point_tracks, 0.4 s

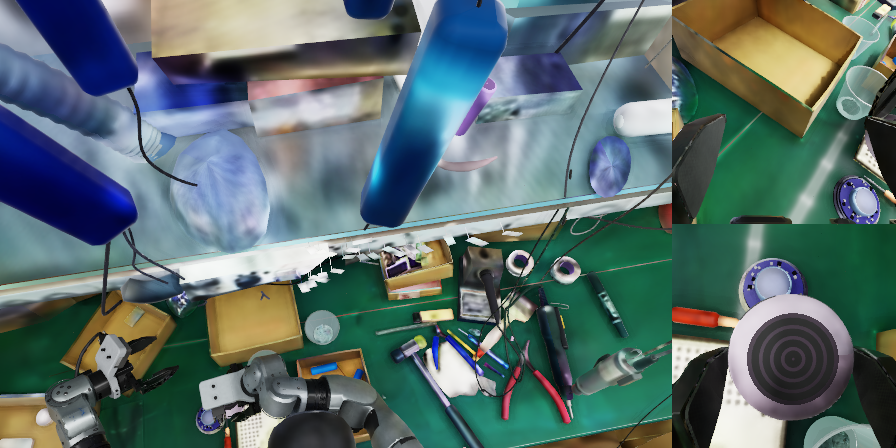R -206 345 933, -52 52 67, -28 -85 44, 64. L -334 251 910, 71 -28 65, 68 50 -53, 81. Camera 1053, -2 -49 -87
0: (256.3, 380.8, 0.853)
1: (235.2, 421.3, 0.914)
2: (227.4, 377.8, 0.952)
10: (97.3, 386.0, 0.832)
11: (175.3, 372.5, 0.883)
12: (149.6, 338.2, 0.937)

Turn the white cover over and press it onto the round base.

0: (250.9, 381.1, 0.855)
1: (232.0, 419.1, 0.920)
2: (226.0, 382.3, 0.955)
10: (91.4, 389.4, 0.829)
11: (169.4, 373.8, 0.888)
12: (141.3, 339.9, 0.936)
